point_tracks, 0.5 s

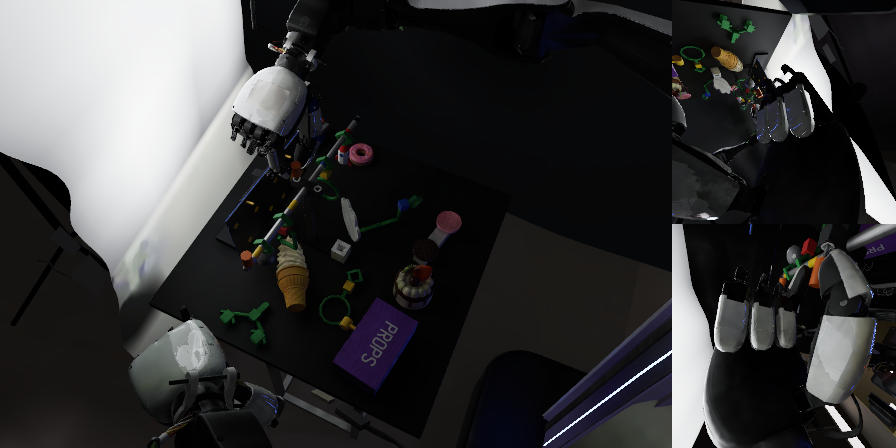R -63 -86 815, 41 84 37, 70 -54 46, 13, tips 36 90 68, 38 51 74, 22 74 7, 37 72 -7, 50 71 -23. L -122 181 636, 38 9 92, -74 -56 36, 94, tips 19 -131 79, 18 -11 83, 19 -76 9, 34 -74 0, 49 -77 -18. Camera 832, 0 -54 -84
0: (258.3, 94.2, 0.771)
1: (286.5, 172.8, 0.808)
2: (302.5, 162.0, 0.823)
3: (0.036, 0.090, 0.068)
4: (0.038, 0.051, 0.074)
5: (0.022, 0.074, 0.007)
6: (0.037, 0.072, -0.007)
7: (0.050, 0.071, -0.023)
10: (164.7, 398.8, 0.525)
11: (201.5, 346.0, 0.656)
12: (266.6, 410.1, 0.615)
13: (0.019, -0.131, 0.079)
14: (0.018, -0.011, 0.083)
15: (0.019, -0.076, 0.009)
16: (0.034, -0.074, 0.000)
17: (0.049, -0.077, -0.018)

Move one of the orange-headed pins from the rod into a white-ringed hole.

0: (259.4, 100.4, 0.780)
1: (290.4, 175.6, 0.821)
2: (300.0, 169.1, 0.830)
10: (162.0, 359.5, 0.540)
11: (206.2, 314.7, 0.668)
12: (259.9, 374.7, 0.630)
13: (0.019, -0.128, 0.080)
14: (0.018, -0.013, 0.083)
